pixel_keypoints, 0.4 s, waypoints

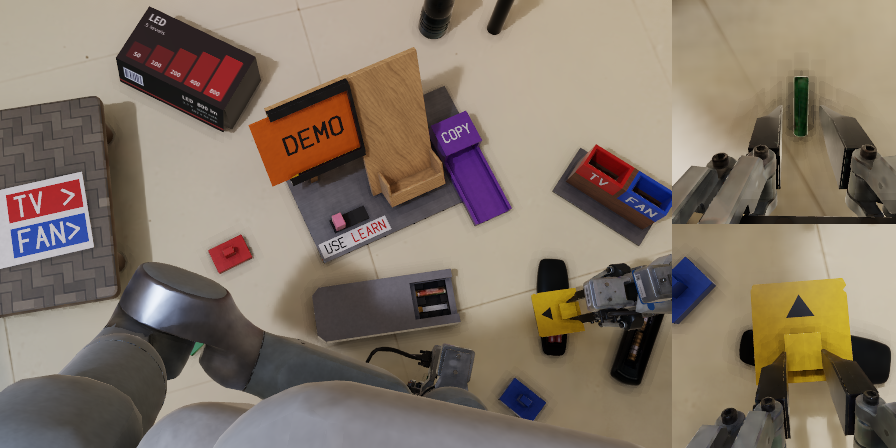R 361 130 1092, -40 28 87, -14 -96 24, 24. L 146 261 1133, 3 8 100, 98 20 -5, 24. Camera 1190, 0 -25 -97

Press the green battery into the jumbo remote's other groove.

R796605500737636503735617497 L599764512598748511585743510
